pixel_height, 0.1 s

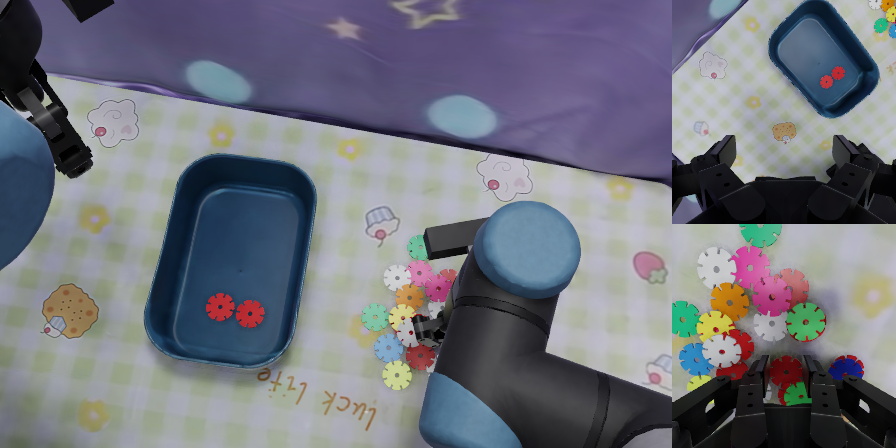R 145 782 177, 0 100 -1, 98 0 18, 30. L -230 491 280, -1 100 -1, 63 0 -78, 85. Camera 802, 0 93 37, 100 0 0

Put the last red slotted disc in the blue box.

R464329032500500500501 L048126311
